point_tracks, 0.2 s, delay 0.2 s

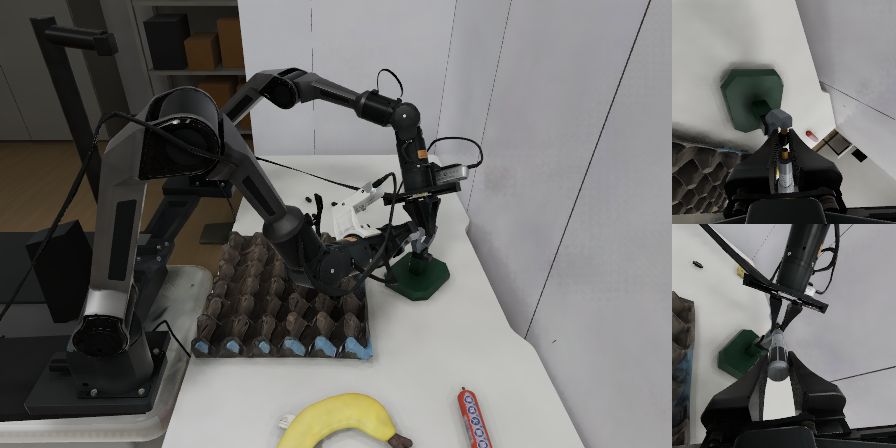R 111 30 764, 64 -13 76, 65 -44 -62, 24. L 181 10 851, 19 98 2, 75 -13 -65, 11. Camera 598, 0 -83 -56
0: (358.1, 252.8, 0.673)
1: (389.3, 245.7, 0.777)
2: (407.3, 235.5, 0.750)
10: (415.7, 170.0, 0.849)
11: (433.9, 228.1, 0.841)
12: (419.9, 230.1, 0.861)

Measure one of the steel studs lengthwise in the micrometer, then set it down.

0: (356.8, 251.9, 0.675)
1: (396.3, 249.7, 0.769)
2: (397.7, 229.6, 0.762)
10: (414.5, 168.4, 0.846)
11: (430.6, 226.9, 0.842)
12: (421.7, 228.2, 0.855)
